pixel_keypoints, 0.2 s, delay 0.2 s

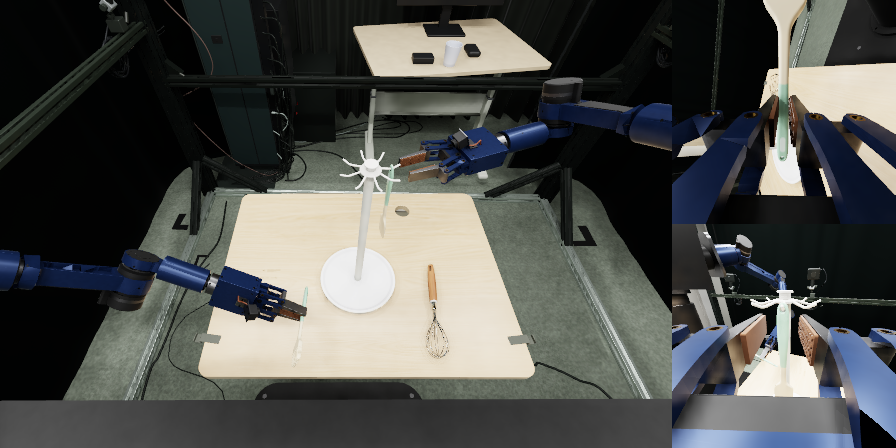R 143 -107 613, -95 27 -15, -31 -73 61, 34. L -82 193 694, 89 38 24, -45 74 50, 10. Base. Camera 803, -1 -64 -77

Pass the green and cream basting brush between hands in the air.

R629394500581431497567403503 L407619484463639468464632469 B500500500
